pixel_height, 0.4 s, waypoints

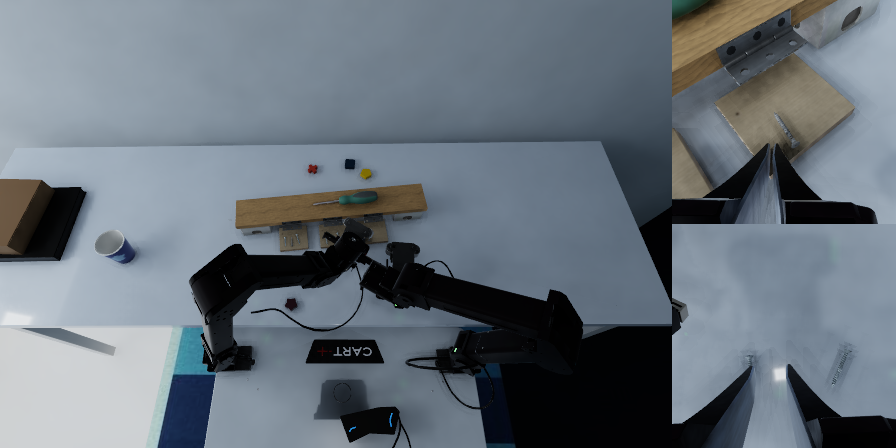R 138 892 312, 4 91 41, 99 0 -11, 21. L 62 912 453, 44 59 68, 83 2 -56, 3. Camera 933, -1 87 49, 100 1 0

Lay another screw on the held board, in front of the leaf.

R389290042501501498501 L362241021500500500499
